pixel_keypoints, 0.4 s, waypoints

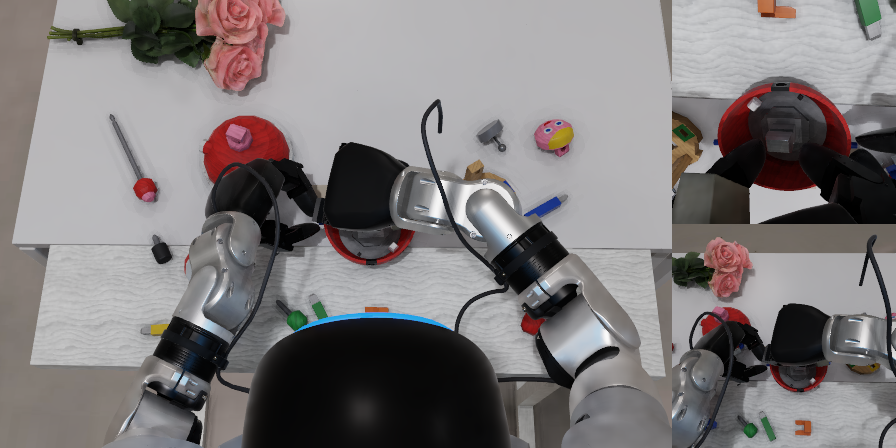R 36 -8 840, 13 19 97, -99 3 13, 24, tips -9 61 127, -13 93 124, -48 36 55. L -28 -5 865, 75 30 59, 3 -91 42, 10, tips 16 76 121, 16 92 126, 51 47 52. Camera 845, -6 -35 -93

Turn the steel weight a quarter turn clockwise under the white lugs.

R563441452584468463535468460t500501500 L387442500476473501475515499t500500500i500500500
